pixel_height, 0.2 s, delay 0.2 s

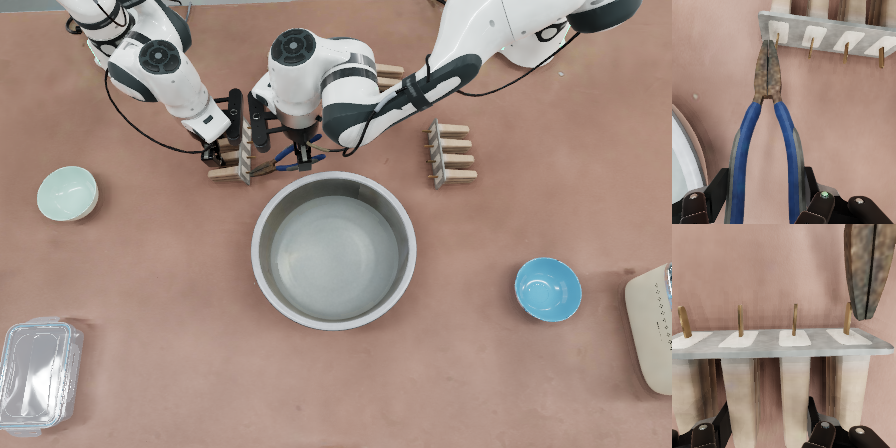R -308 1011 535, 5 100 -1, 3 -1 -100, 61. L -103 935 488, -7 100 1, -16 -2 99, 65. Camera 1042, -3 95 32, 100 3 0

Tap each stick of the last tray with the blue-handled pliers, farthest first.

R222152028501500500460 L303150102498501501489
